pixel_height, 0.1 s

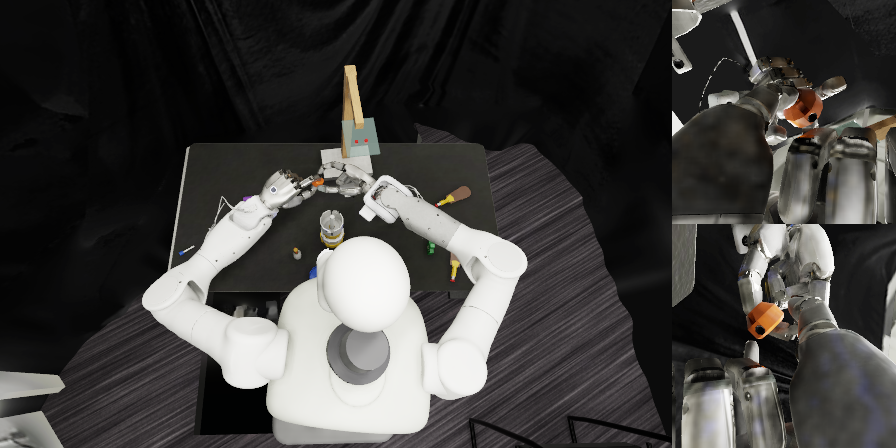R -35 970 492, -97 23 -12, 3 -35 -93, 51, tips -46 -71 202, -44 -132 202, -17 -80 100, 3 -81 93, 21 -87 83. L -46 978 492, 81 37 45, 19 -90 39, 11, tips -30 93 193, -31 113 195, -13 80 100, 8 81 93, 26 87 83. Camera 1275, 1 94 35, 100 -1 0

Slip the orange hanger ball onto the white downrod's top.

R320182304500500500501 L318183297500500500497t500500500i500500500r500500500
